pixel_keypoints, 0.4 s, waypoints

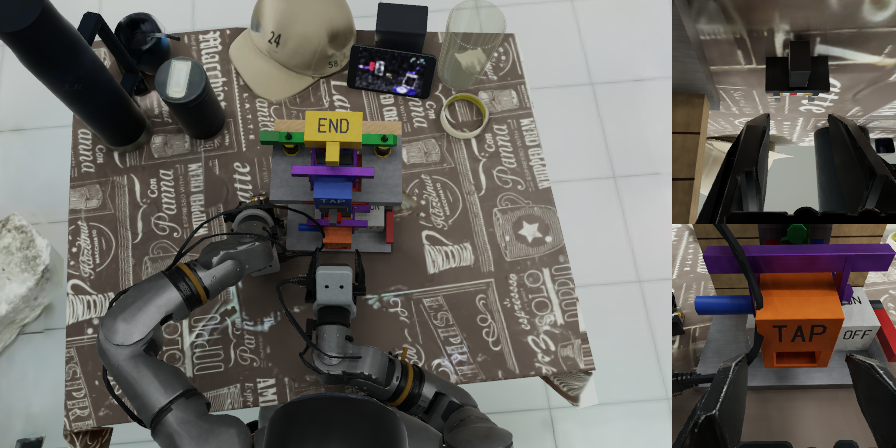R 1 50 816, 4 -78 63, 100 3 -3, 57. L -136 -35 879, -10 -43 90, -98 17 -3, 32. Camera 873, -2 -27 -96

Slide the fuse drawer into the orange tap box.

R497649500478546500523548500 L414493475411493493438486492
